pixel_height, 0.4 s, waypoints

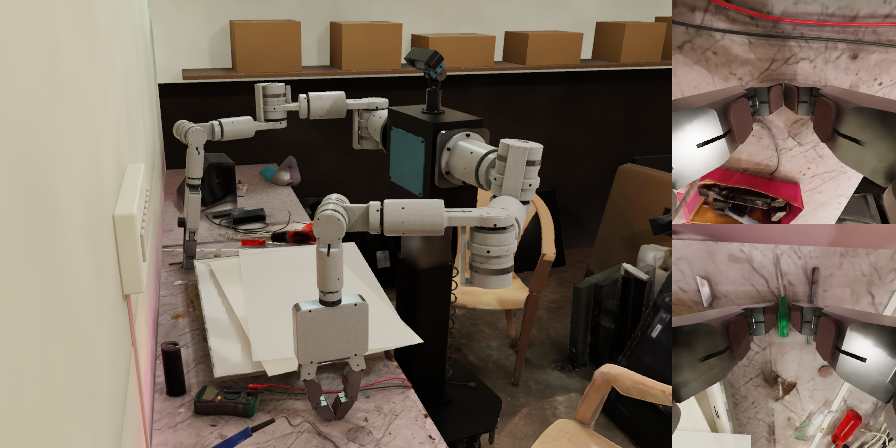R -505 866 1957, -13 99 -3, -25 0 97, 34. L -8 872 1151, 0 100 0, 97 -1 25, 15. Base. Camera 876, 0 34 94, 100 0 0

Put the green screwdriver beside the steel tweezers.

R188265013500500500499 L332416004500500500501 B500500500
